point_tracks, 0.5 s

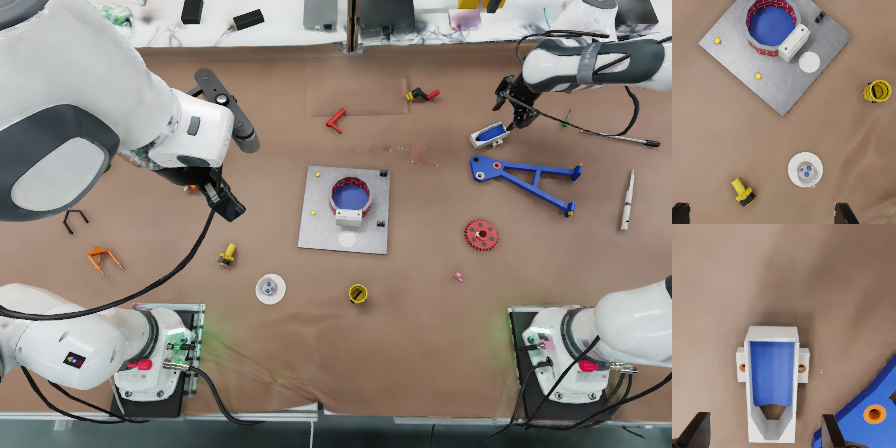R 487 -306 971, -7 37 93, 37 87 -32, 70. L -180 -53 547, 12 25 96, 58 76 -27, 85. Camera 930, -3 -33 -94
0: (527.4, 88.7, 0.859)
1: (494.7, 107.7, 0.985)
2: (510.9, 131.3, 0.956)
10: (186.6, 159.7, 0.432)
11: (242.8, 215.8, 0.533)
12: (211.3, 168.7, 0.561)

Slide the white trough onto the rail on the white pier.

0: (524.0, 94.3, 0.873)
1: (492.2, 111.7, 0.999)
2: (508.2, 135.5, 0.971)
10: (186.7, 159.8, 0.432)
11: (242.9, 215.9, 0.533)
12: (211.4, 168.9, 0.561)
